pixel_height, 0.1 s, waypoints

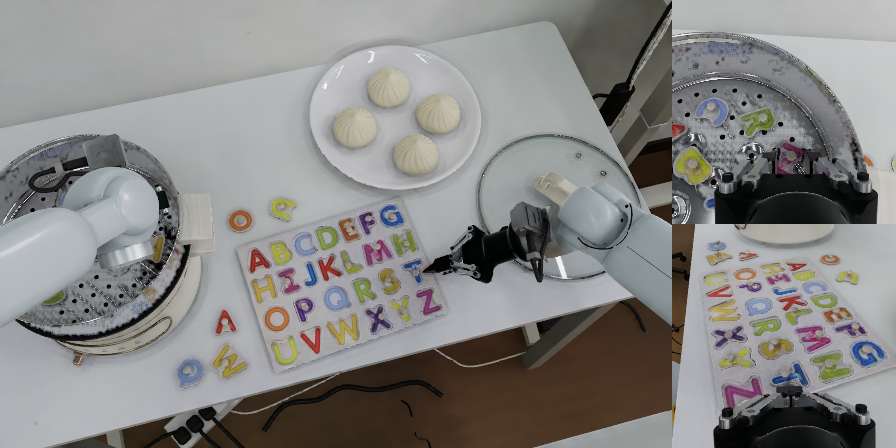R 153 1057 399, -72 70 -1, -3 -1 100, 0. L -290 911 446, -15 88 44, 95 0 33, 25. Camera 1071, 0 91 42, 100 0 0

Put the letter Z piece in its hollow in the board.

R428272012500502499500 L145209157500500500475
